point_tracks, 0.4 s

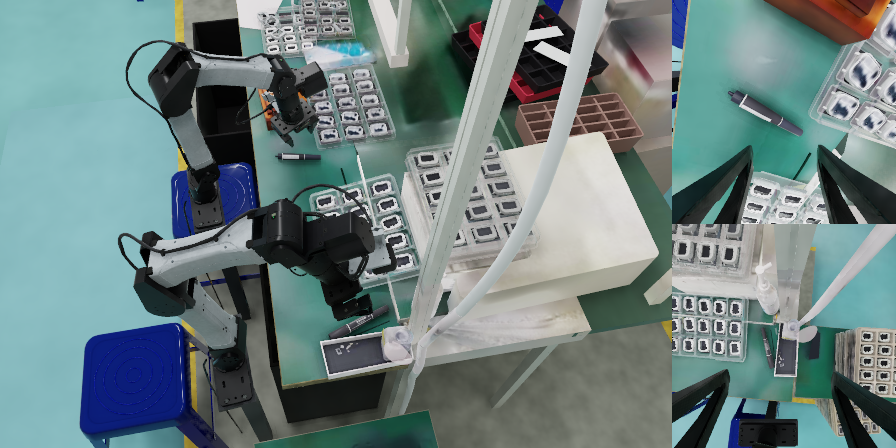R 41 109 988, 48 38 79, 24 81 -54, 98. L -98 -234 1479, 13 44 89, 80 -58 17, 61. Camera 1204, 0 -55 -84
0: (325.6, 263.2, 0.893)
1: (350.5, 257.3, 1.020)
2: (368.2, 314.7, 0.956)
10: (290.4, 108.0, 1.372)
11: (311.6, 127.8, 1.486)
12: (287.0, 144.5, 1.472)

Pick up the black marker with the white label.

10: (294.8, 117.8, 1.419)
11: (308.2, 138.7, 1.537)
12: (290.6, 157.6, 1.505)
